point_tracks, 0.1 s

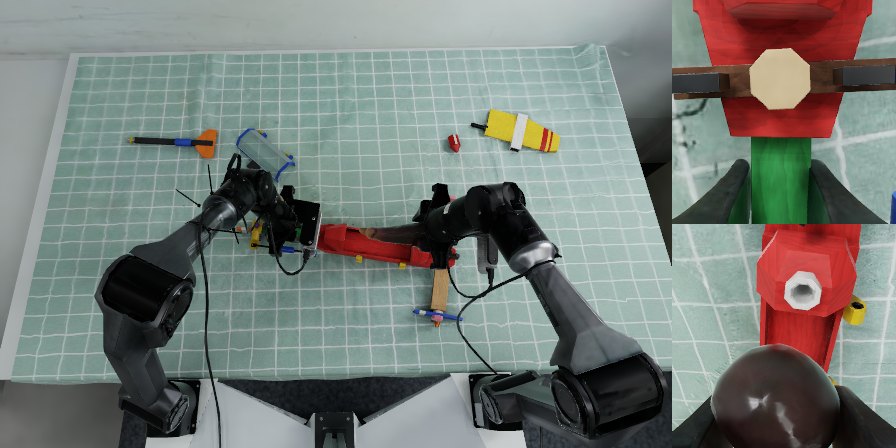R 154 16 822, -29 18 94, -7 98 -21, 40. L -87 20 942, 24 38 89, -16 92 -35, 22. Camera 928, 0 -36 -93
0: (455.5, 220.2, 0.709)
1: (420.7, 216.4, 0.829)
2: (419.8, 248.8, 0.816)
10: (273.7, 210.2, 0.835)
11: (292.7, 242.8, 0.935)
12: (296.5, 224.3, 0.950)

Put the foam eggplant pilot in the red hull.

0: (449.3, 224.6, 0.717)
1: (416.4, 221.7, 0.836)
2: (415.9, 252.5, 0.824)
10: (273.7, 210.2, 0.835)
11: (293.3, 239.9, 0.937)
12: (295.9, 227.1, 0.947)
